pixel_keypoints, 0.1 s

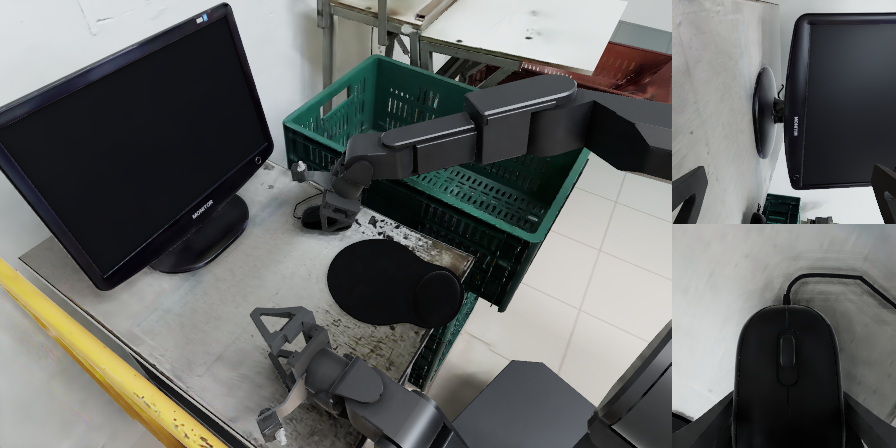R -13 -15 873, -35 59 73, 10 -75 65, 57. L -96 159 614, -80 -32 51, -14 -73 -67, 99. Camera 677, 0 -67 -75

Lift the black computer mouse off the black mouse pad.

R514440519490527506497468529 L500731500422628498442701503
